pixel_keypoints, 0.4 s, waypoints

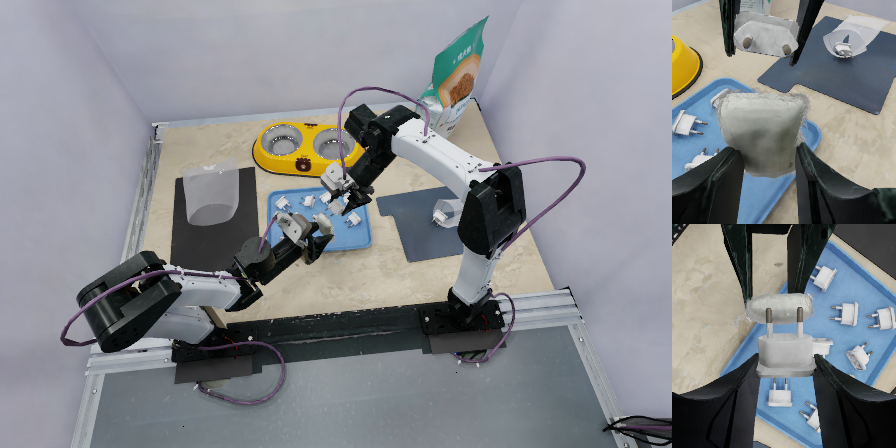R 8 -42 819, -63 68 38, -66 -73 21, 38. L -30 16 849, 74 -59 33, 68 64 -37, 34. Camera 889, -2 -49 -87

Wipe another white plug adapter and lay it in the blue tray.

R532433559506494555500486548 L450556499491514507486505492
